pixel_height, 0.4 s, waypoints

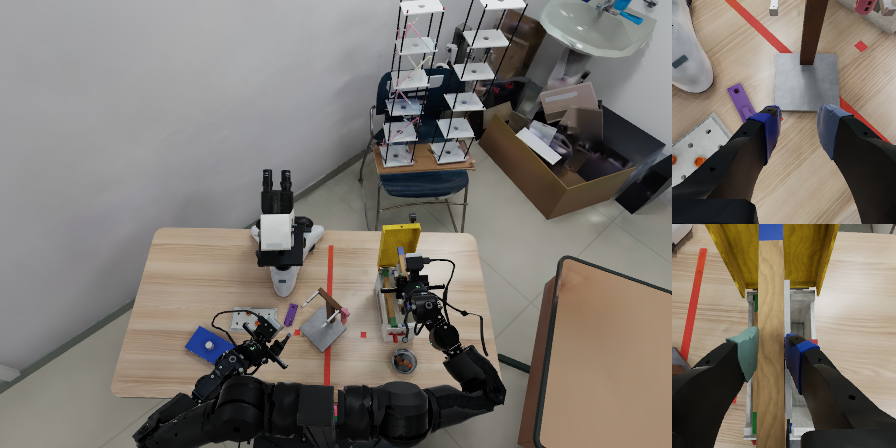R 202 1045 471, -6 70 71, 100 0 8, 16. L -136 1130 341, 56 57 60, 72 1 -69, 24. Camera 1325, 1 85 52, 100 -1 0

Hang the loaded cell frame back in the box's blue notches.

R402289198498500499484 L285332195500500500501
